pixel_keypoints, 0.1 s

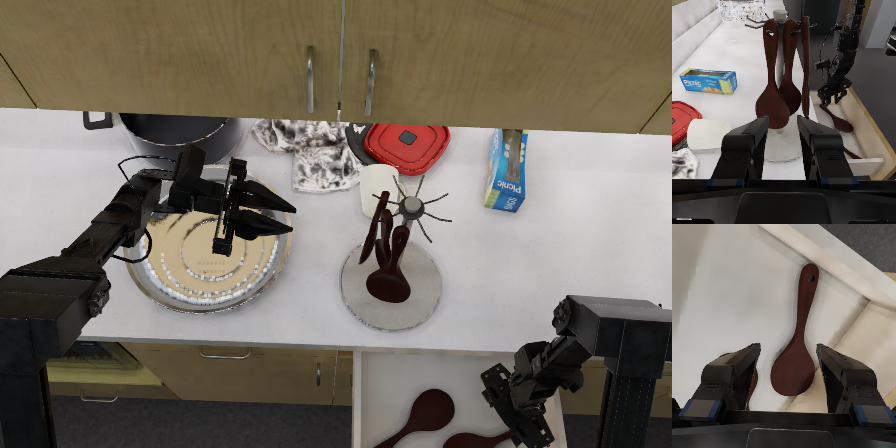R 313 361 1058, 14 50 86, 47 73 -50, 59. L -76 -9 882, 97 18 16, -9 87 -48, 29. Camera 1021, 2 -47 -88

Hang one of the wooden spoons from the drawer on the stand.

R678773507656767507681830503 L373469500449510501453473499
